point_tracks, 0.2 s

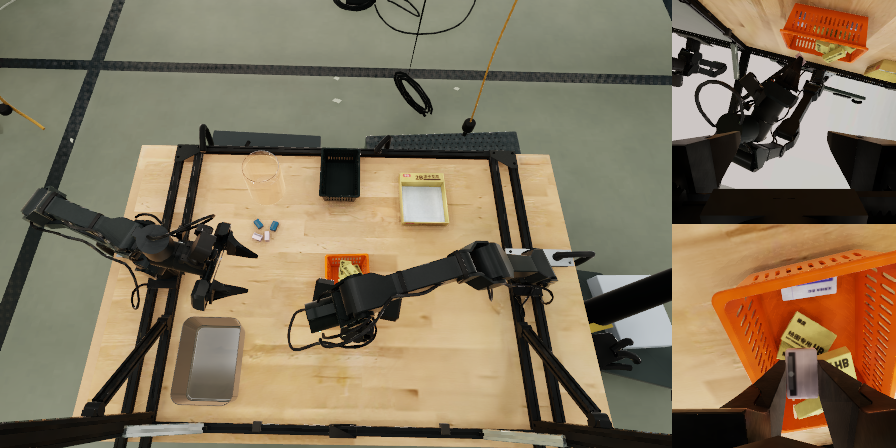R 45 168 927, 0 10 99, -98 -18 2, 16. L -185 102 836, 96 24 12, 12 -78 62, 80. Camera 1009, 0 -40 -92
0: (358.3, 300.6, 0.808)
1: (363.0, 297.5, 0.927)
2: (347.9, 294.7, 0.928)
10: (190.2, 259.4, 0.821)
11: (253.5, 253.0, 0.867)
12: (241.5, 293.6, 0.806)

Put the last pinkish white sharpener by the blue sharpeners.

0: (361.0, 298.5, 0.796)
1: (360.2, 295.5, 0.915)
2: (351.6, 293.8, 0.915)
10: (190.2, 259.5, 0.821)
11: (253.5, 253.1, 0.867)
12: (241.5, 293.7, 0.805)
